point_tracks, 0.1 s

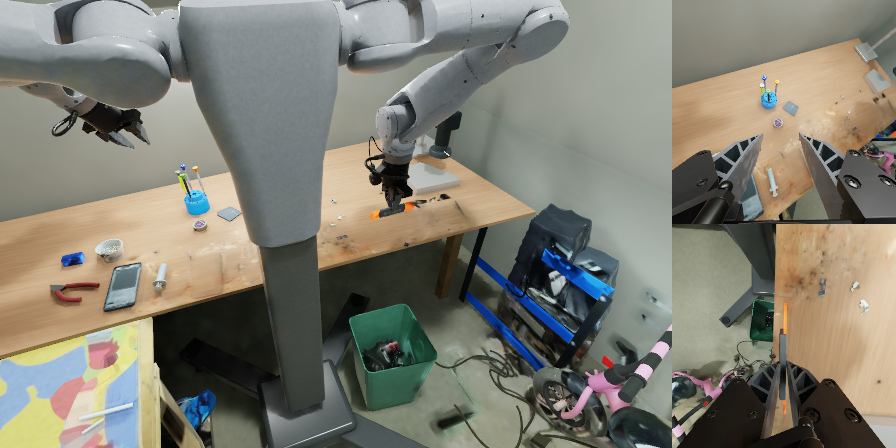R 155 -44 1019, 1 80 60, -39 -55 73, 5. L -489 -194 913, 25 40 88, 97 -15 -20, 45. Camera 707, -1 -80 -60
0: (395.8, 169.7, 0.947)
1: (394.2, 210.5, 1.010)
2: (389.6, 205.8, 1.028)
10: (99.5, 113.6, 0.807)
11: (150.1, 143.3, 0.906)
12: (127.6, 148.2, 0.919)

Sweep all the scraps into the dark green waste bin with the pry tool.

0: (387.0, 167.4, 0.967)
1: (385.5, 207.0, 1.033)
2: (382.1, 203.3, 1.047)
10: (99.6, 113.5, 0.807)
11: (150.4, 143.2, 0.906)
12: (127.6, 148.3, 0.920)
